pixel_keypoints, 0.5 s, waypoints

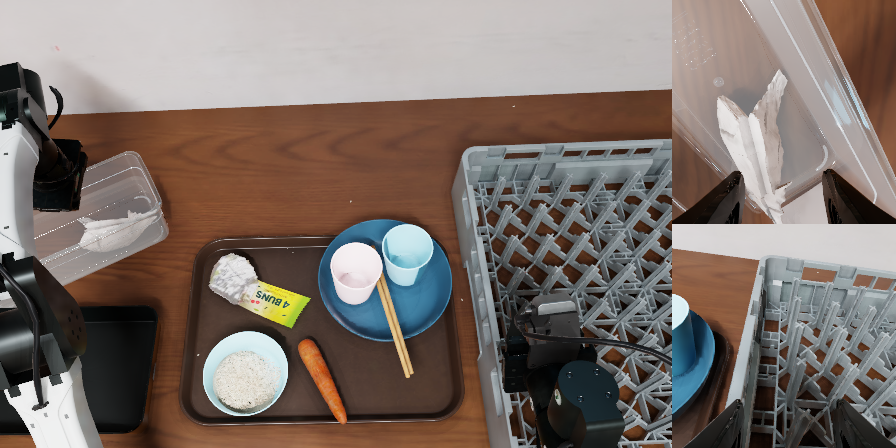R 247 114 757, 0 -66 75, 99 -12 -10, 41. L -399 -46 903, -10 30 95, 3 -95 31, 36. Camera 879, -2 -50 -87

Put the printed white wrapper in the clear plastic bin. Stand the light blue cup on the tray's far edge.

R702649475642577499685562507 L207402424252389443226496432
